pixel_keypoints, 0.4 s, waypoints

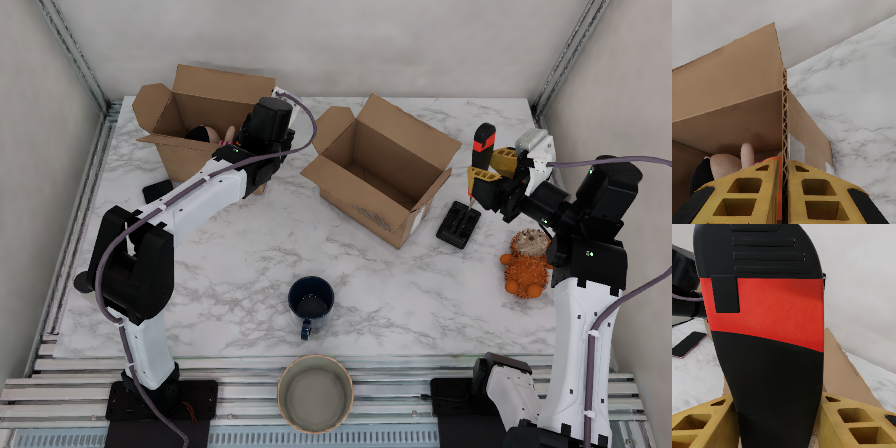R 227 -91 744, -68 -55 48, 73 -60 34, 35. L -142 -206 987, -9 -51 85, 87 37 32, 2. Camera 973, 3 -49 -87

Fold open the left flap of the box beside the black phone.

R713476500640419508648409492 L405403450433370448427361452
